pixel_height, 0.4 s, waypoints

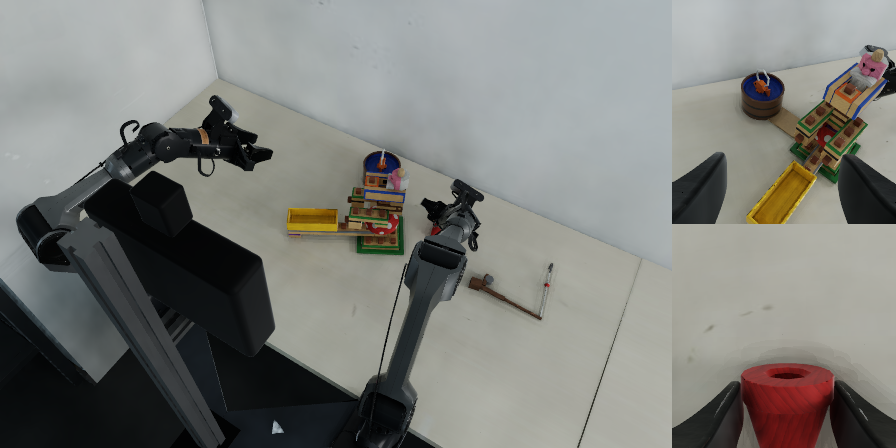R 275 1147 896, -1 79 62, 82 36 -45, 46. L -169 828 845, 73 51 46, 57 -8 -82, 58. Camera 1176, -1 79 61, 100 1 0

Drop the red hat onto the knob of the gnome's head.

R445212061500499500454 L259146348500500500501
